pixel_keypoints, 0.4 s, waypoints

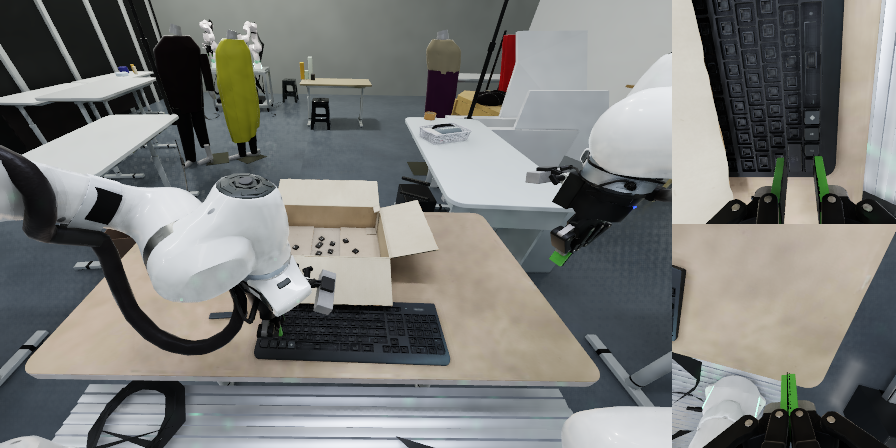R 446 67 514, -2 79 61, 94 -20 28, 0. L -123 212 542, -2 76 65, -1 65 -76, 26. Camera 574, 2 -79 -61

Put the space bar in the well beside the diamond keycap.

R760476500717553498726548502 L377563617389627601394606589
